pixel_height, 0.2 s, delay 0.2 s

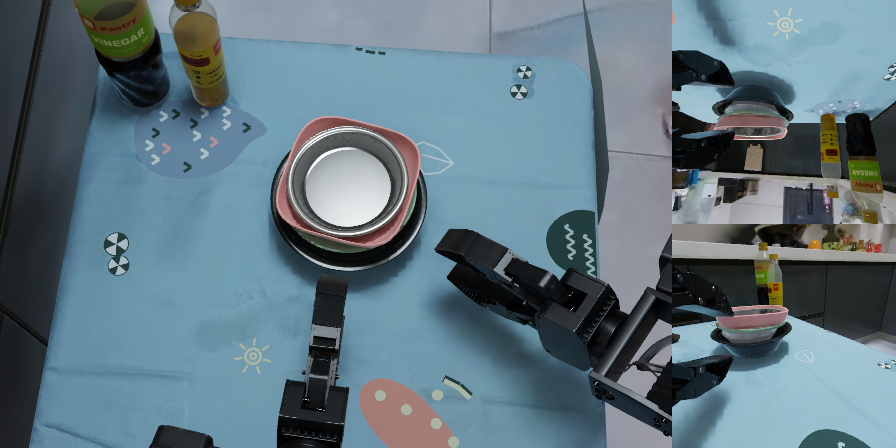R 113 845 287, -73 37 57, 30 93 -23, 20. L -3 845 242, 12 38 92, 5 -93 38, 21. Camera 924, 0 93 36, 100 0 0

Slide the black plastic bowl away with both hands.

R459257087500499500504 L334307085500501500504
